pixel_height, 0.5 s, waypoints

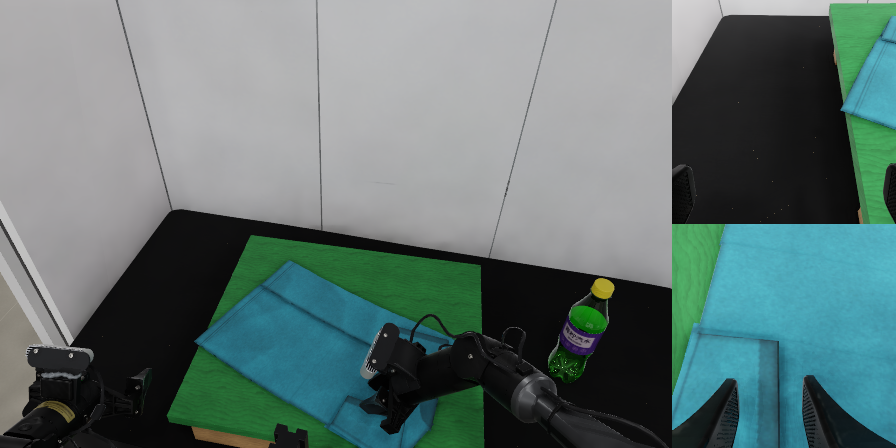R 57 729 442, -59 77 24, 38 1 93, 34. L -329 674 445, 10 51 86, 99 2 -13, 101. Camera 877, 0 66 76, 100 0 0

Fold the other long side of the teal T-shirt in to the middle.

R374401134499501499495 L111373204
